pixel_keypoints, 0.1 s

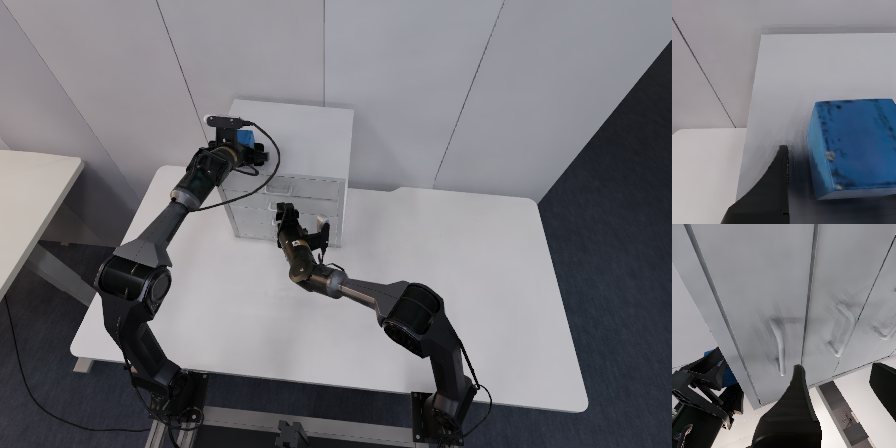R -138 -19 943, -36 -58 73, -7 79 60, 57. L -238 -192 937, 6 -37 93, 100 8 -3, 82. Camera 1034, 2 -56 -83

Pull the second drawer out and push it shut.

R459531537447471534447509536 L395410525430404526389399524
